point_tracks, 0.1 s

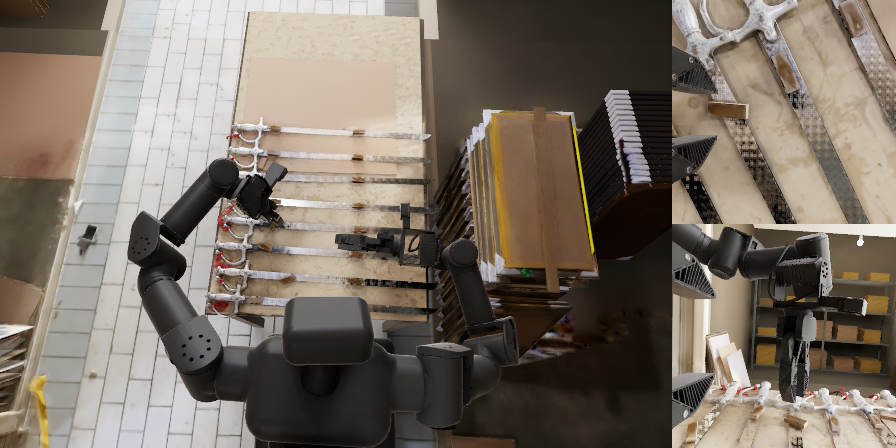R 6 51 1159, -99 -8 13, 11 25 96, 68. L -206 -12 1312, 8 29 95, 87 45 -21, 40. Camera 1313, 1 -31 -95
0: (380.5, 245.8, 1.143)
1: (336.4, 238.7, 1.117)
2: (339.7, 245.1, 1.202)
10: (262.5, 208.0, 1.198)
11: (279.9, 224.6, 1.305)
12: (264.2, 216.2, 1.318)

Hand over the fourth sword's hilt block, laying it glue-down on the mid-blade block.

0: (376.7, 245.4, 1.149)
1: (333.3, 238.2, 1.118)
2: (335.4, 245.4, 1.201)
10: (264.4, 207.4, 1.202)
11: (279.8, 224.3, 1.311)
12: (264.2, 215.8, 1.322)
